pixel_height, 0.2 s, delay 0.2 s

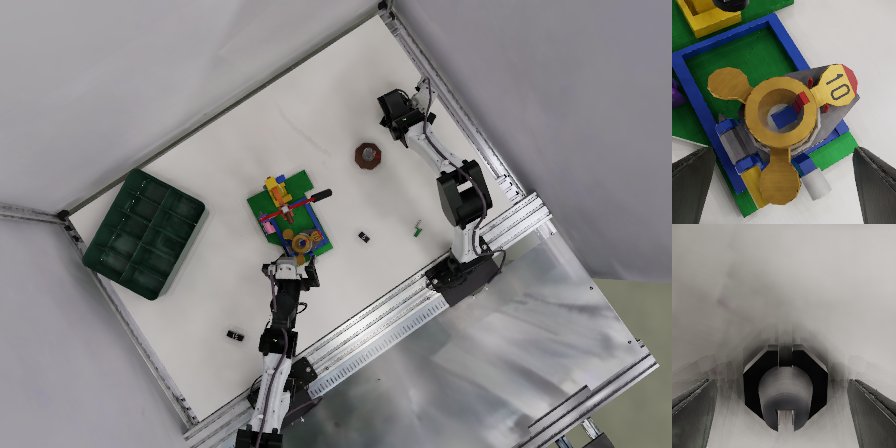R 200 1404 391, 26 87 42, 84 0 -54, 75. L -99 1294 10, 11 38 92, 98 -17 -5, 76. Camera 1425, 0 100 8, 100 0 0

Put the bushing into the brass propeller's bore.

R405127021500498499501 L298258132500500500501
